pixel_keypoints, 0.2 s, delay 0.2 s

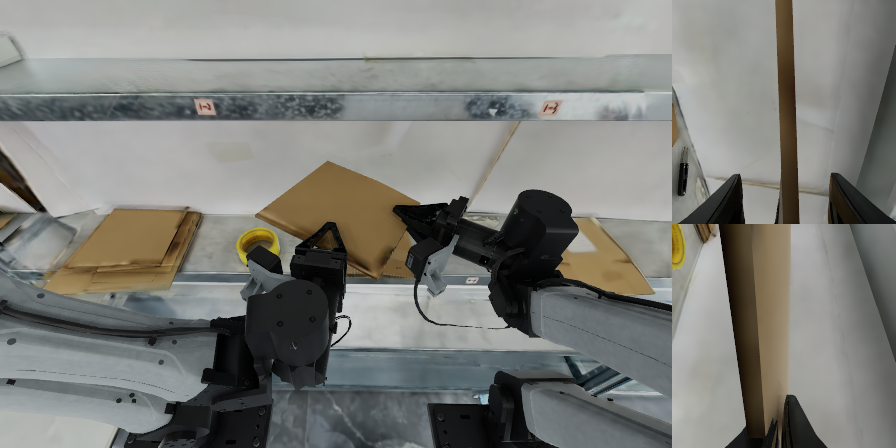R 108 -17 480, -83 -38 41, -1 -72 -69, 6. L -10 25 437, 16 -69 71, 0 -71 -70, 43. Camera 547, -1 -71 -70

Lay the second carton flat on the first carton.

R646535500571496499572483509 L453656460473517462476562473
